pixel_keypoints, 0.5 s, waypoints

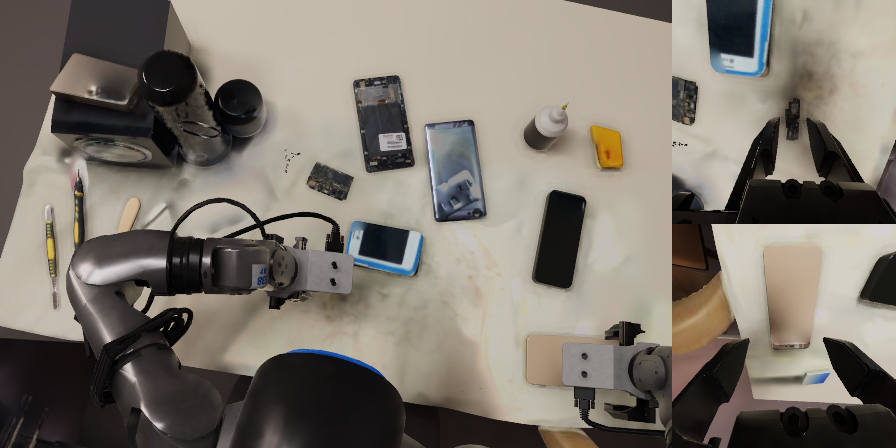R 347 186 877, -4 20 98, 9 -98 20, 79. L -40 76 940, 29 19 94, -8 98 -18, 30. Camera 965, 0 -19 -98

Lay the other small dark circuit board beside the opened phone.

R819720500772776500772663499 L439570522469612520473564519
